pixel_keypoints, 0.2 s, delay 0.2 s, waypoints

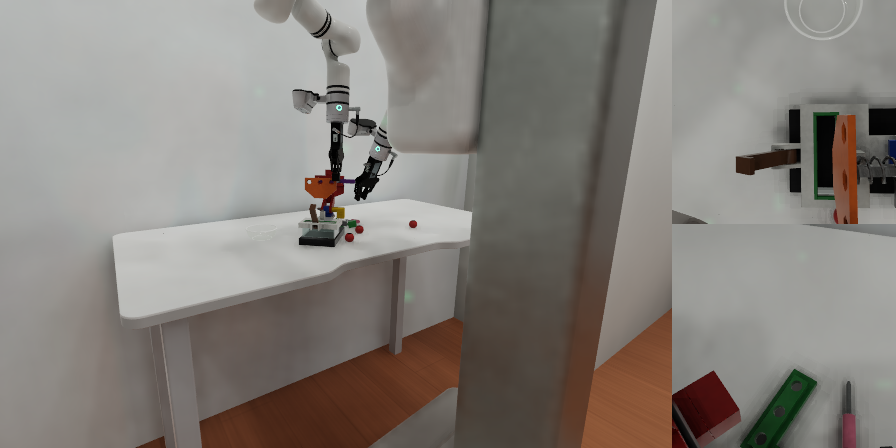R 78 -88 1087, -30 79 54, 71 -19 68, 22. L 0 -119 893, -2 99 15, 19 -14 97, 4. Camera 273, 0 -97 -24

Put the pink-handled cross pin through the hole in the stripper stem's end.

R540412501523463505530462497 L501360501501431498500431506
